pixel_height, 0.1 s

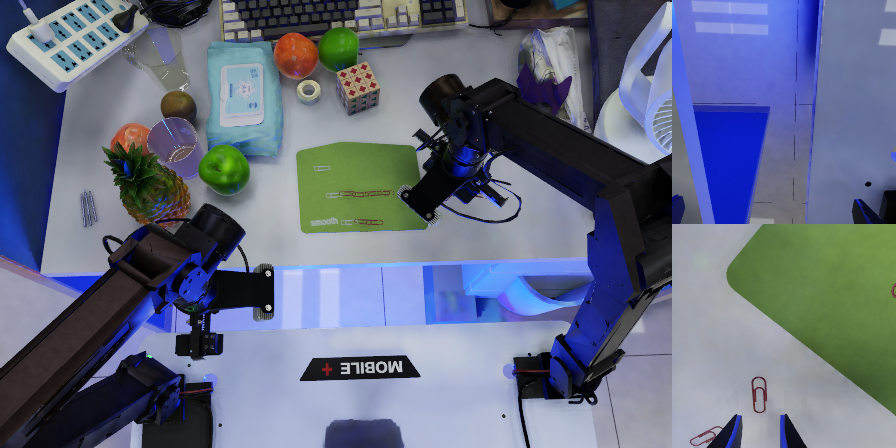R 181 836 345, 1 100 -1, -71 1 71, 20. L -189 795 145, -1 100 0, 3 0 -100, 87. Camera 871, -1 95 32, 100 1 0

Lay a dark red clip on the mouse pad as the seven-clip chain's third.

R453188032500499501500 L210304076500500500501
